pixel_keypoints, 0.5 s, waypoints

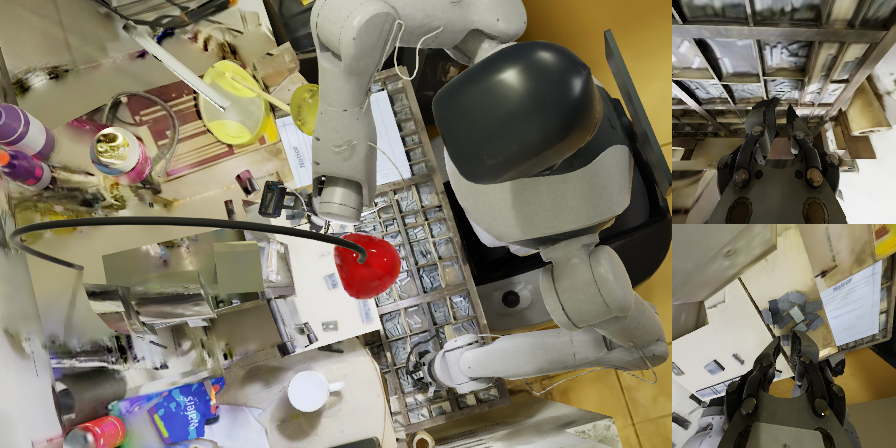R -47 -23 1698, -26 13 96, 20 -96 19, 14. L 182 335 1845, -31 25 92, 32 94 -15, 8. Camera 1805, 0 -16 -99

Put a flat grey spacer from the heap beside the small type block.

R492470505475498504479470505 L604718500583733500580719500
